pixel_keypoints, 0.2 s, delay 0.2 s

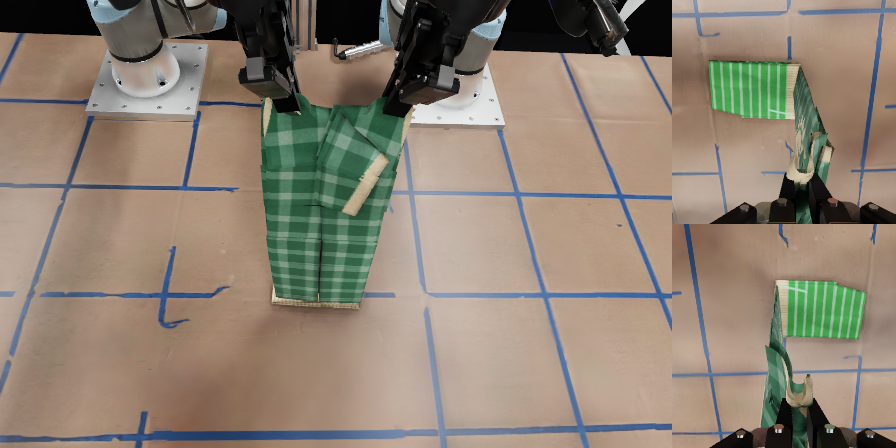R -46 -121 425, 14 49 86, 1 -87 50, 12. L 58 -119 431, -28 48 83, 0 87 -50, 12. Camera 810, 7 -50 -86

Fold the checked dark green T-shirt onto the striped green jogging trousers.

R419152602453326586454304570 L607172605553336589552314574
